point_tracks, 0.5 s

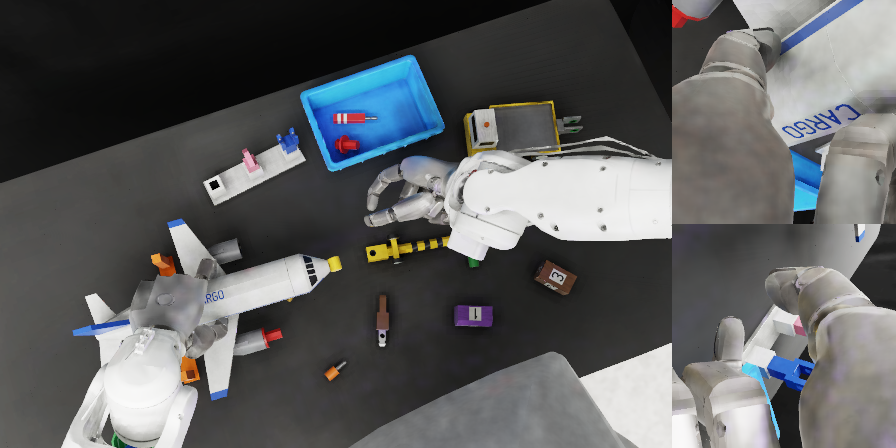R 52 -16 924, -70 51 50, -16 57 -81, 26, tips -41 -82 195, -38 -113 194, -19 -80 96, 0 -82 92, 20 -87 81. L -175 111 902, 13 16 98, -30 -93 20, 53, tips -48 71 199, -48 136 200, -17 78 100, 1 80 93, 21 83 84. Camera 998, 0 -20 -98
0: (436.1, 166.8, 0.865)
1: (373.3, 204.5, 0.943)
2: (369.8, 222.0, 0.906)
3: (-0.041, -0.082, 0.195)
4: (-0.038, -0.113, 0.194)
5: (-0.019, -0.080, 0.096)
6: (0.000, -0.082, 0.092)
7: (0.020, -0.087, 0.081)
10: (180.9, 298.5, 0.785)
11: (205.7, 278.1, 0.910)
12: (219.1, 327.7, 0.895)
13: (-0.048, 0.071, 0.199)
14: (-0.048, 0.136, 0.200)
15: (-0.017, 0.078, 0.100)
16: (0.001, 0.080, 0.093)
17: (0.021, 0.083, 0.084)

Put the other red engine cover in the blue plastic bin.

0: (465.5, 260.3, 0.842)
1: (391.9, 296.6, 0.901)
2: (384.0, 303.7, 0.855)
10: (181.1, 298.6, 0.785)
11: (209.7, 292.7, 0.905)
12: (215.2, 312.9, 0.899)
